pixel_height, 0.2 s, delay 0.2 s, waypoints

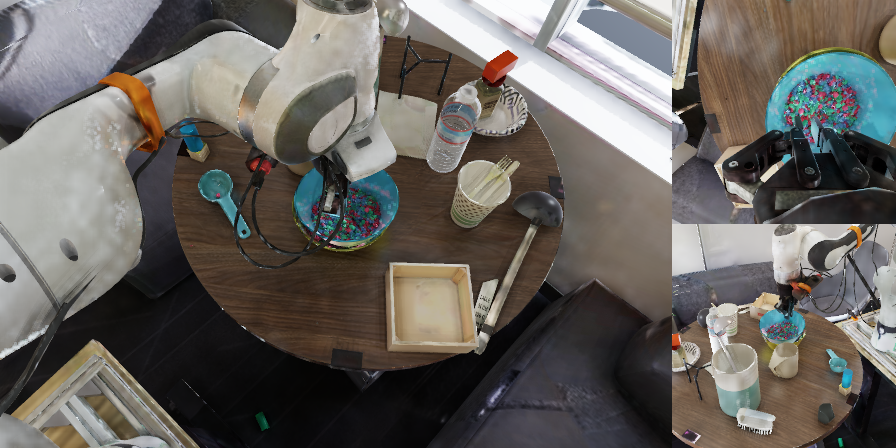R 9 613 334, 1 99 -12, 24 11 96, 17. Camera 733, 1 90 44, 100 -1 0

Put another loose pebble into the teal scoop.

R341217088498512501501
